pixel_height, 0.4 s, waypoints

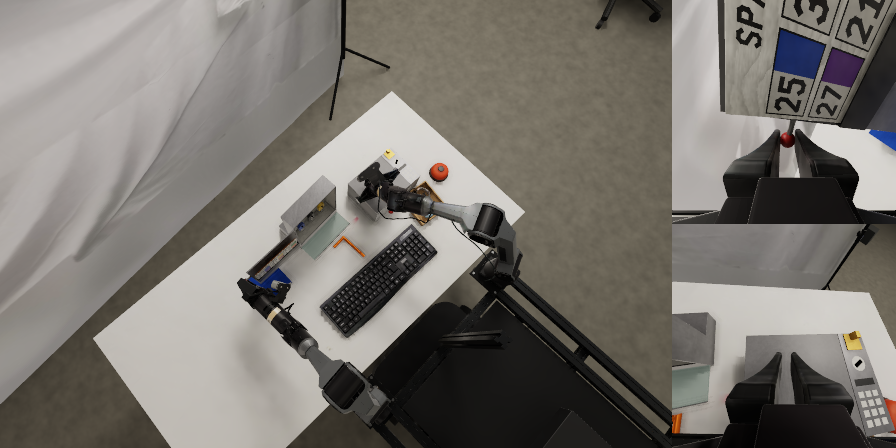R 104 1294 536, -29 75 59, 80 -16 59, 10. L -288 1230 175, -73 18 66, 27 96 4, 17. Camera 1434, -1 96 28, 100 1 0

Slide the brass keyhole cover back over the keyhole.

R377168138488501495492 L244283205500500500497
